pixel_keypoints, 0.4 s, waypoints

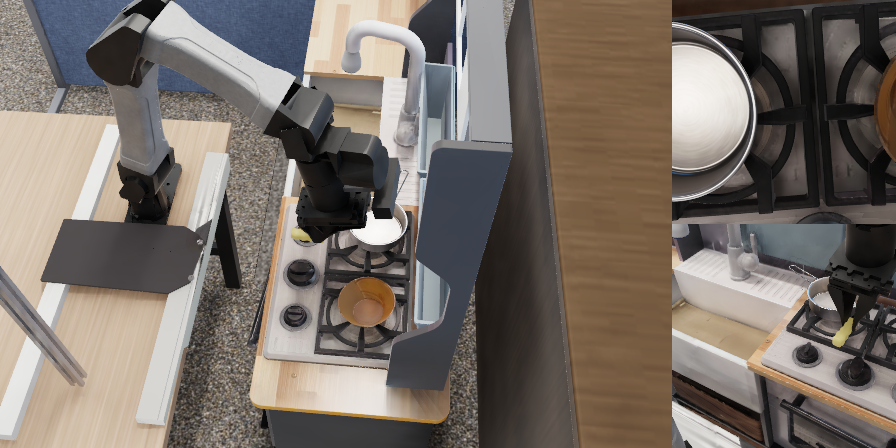R -30 15 1144, 22 60 77, -17 80 -58, 10. Camera 1009, 0 -59 -81

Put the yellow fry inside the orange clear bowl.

R478511447525568437524585441
